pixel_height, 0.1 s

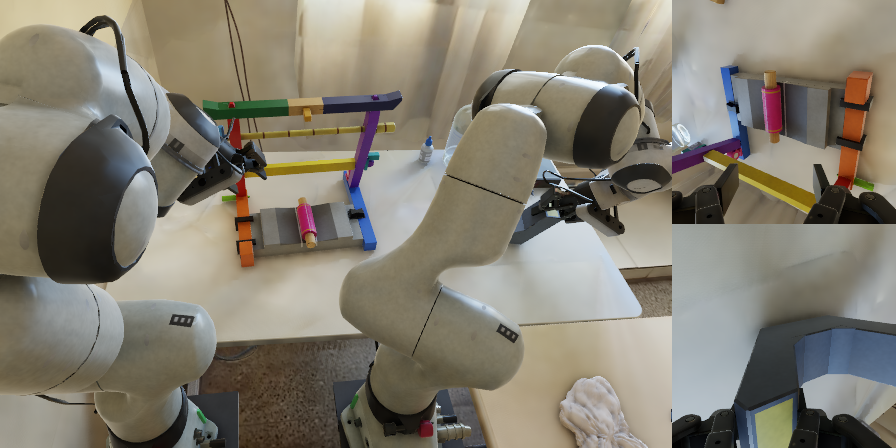R 571 830 815, -47 83 31, -86 -51 7, 40. L -133 687 730, 43 83 36, -85 50 -14, 66. Camera 922, 5 74 67, 100 -7 0

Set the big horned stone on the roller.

R538202136498498501460 L256179226498498498501
